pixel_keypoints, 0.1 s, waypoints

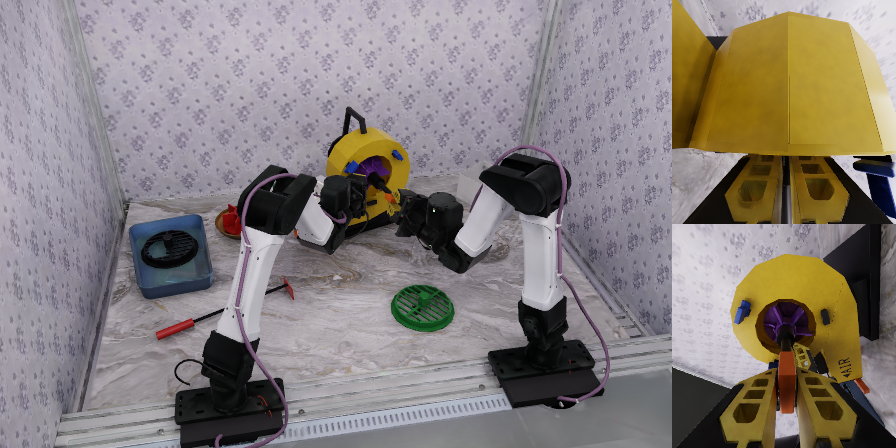R 135 -60 1397, -47 -52 71, -34 85 40, 13. L 62 -103 1458, 35 -55 76, -1 -81 -58, 4. Camera 941, 0 -81 -58

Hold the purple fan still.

R585499504557453506554464502 L509475499525432501525441498
